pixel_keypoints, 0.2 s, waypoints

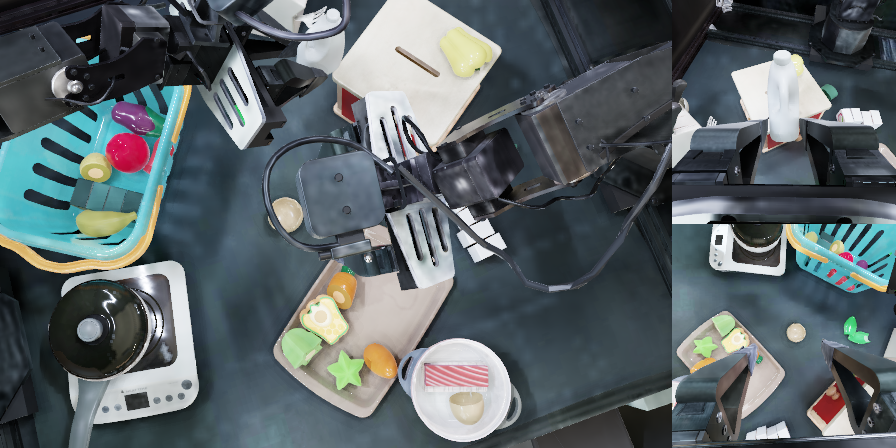R -5 -9 480, -64 19 75, -24 -97 4, 61. L -27 -150 503, 71 -22 66, 48 85 -22, 25. Camera 707, 0 -17 -99

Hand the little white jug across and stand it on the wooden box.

R572492541511598557478472553 L395244554503244548493220535
